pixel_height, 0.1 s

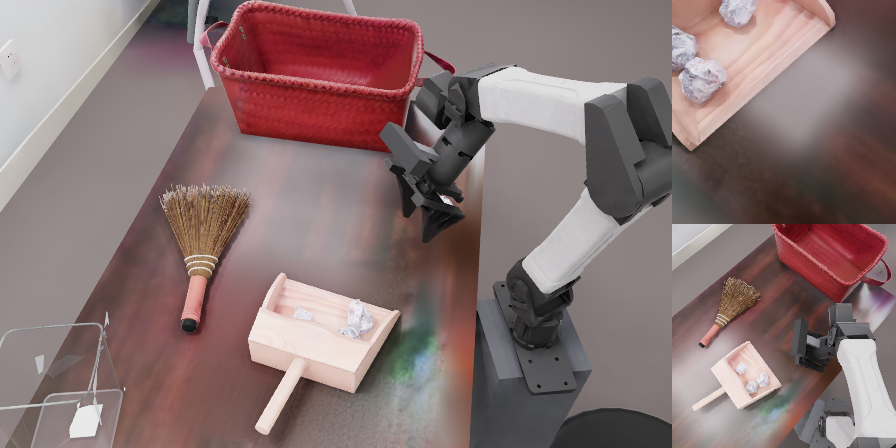R 131 750 698, -54 80 -26, -41 2 91, 58. Camera 837, 0 73 68, 100 0 0

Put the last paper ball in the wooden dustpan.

R435214086502515496499
